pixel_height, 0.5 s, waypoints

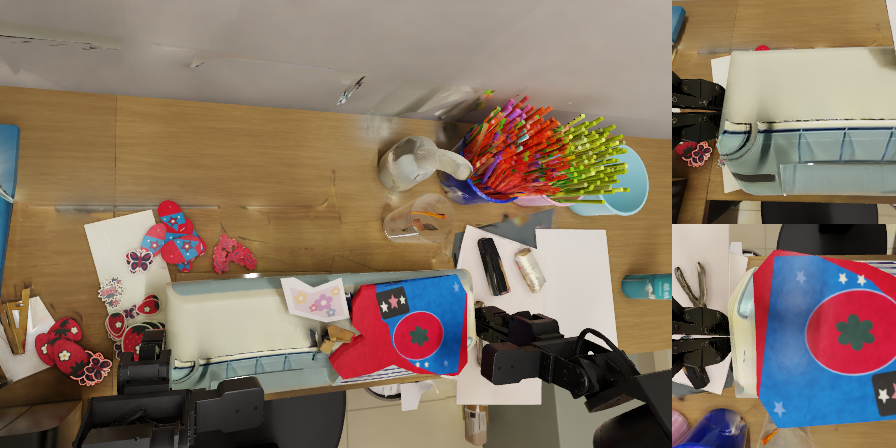R 510 720 -53, -8 97 24, -4 -25 97, 0. L -21 720 -75, 4 95 31, 4 31 -95, 0. Camera 842, 32 94 13, 95 -32 0

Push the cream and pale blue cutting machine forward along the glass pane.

R492305135500499501528 L138328137501501499529
